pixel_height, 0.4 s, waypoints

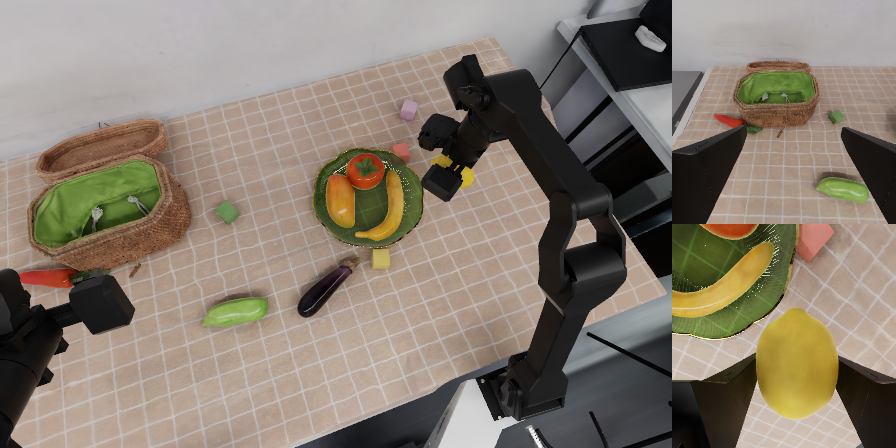R 233 638 373, 2 100 8, 61 -7 79, 56. L -344 454 98, -26 62 74, 95 1 32, 86. Camera 756, 0 93 38, 100 0 0

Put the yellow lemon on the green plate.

R386179141508490497460 L061288302500500500501
